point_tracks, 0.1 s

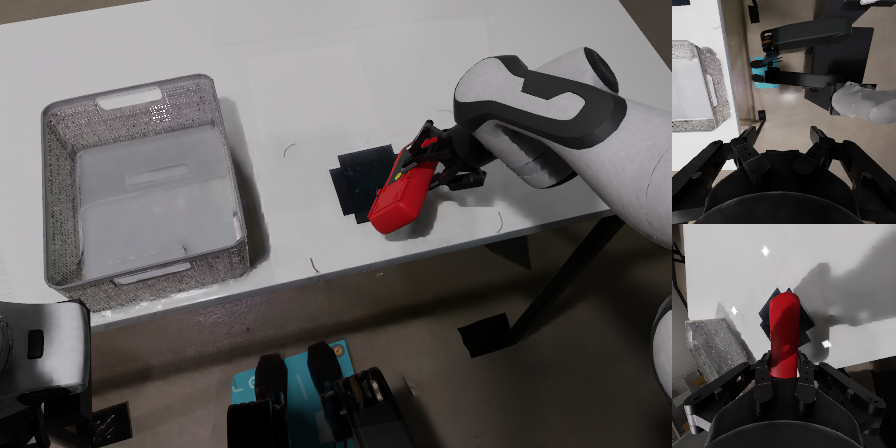R 138 -83 976, -57 32 76, 74 61 29, 37. L -267 189 566, -1 51 86, 22 84 -50, 85. Camera 901, 0 -51 -86
0: (475.4, 141.9, 0.885)
1: (408.4, 162.1, 0.967)
2: (432.7, 184.3, 0.984)
10: (-6.6, 388.7, 0.463)
11: (53.4, 481.8, 0.540)
12: (54.9, 370.3, 0.592)

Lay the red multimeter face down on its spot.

0: (481.9, 148.2, 0.892)
1: (415.0, 174.1, 0.964)
2: (422.8, 180.8, 0.974)
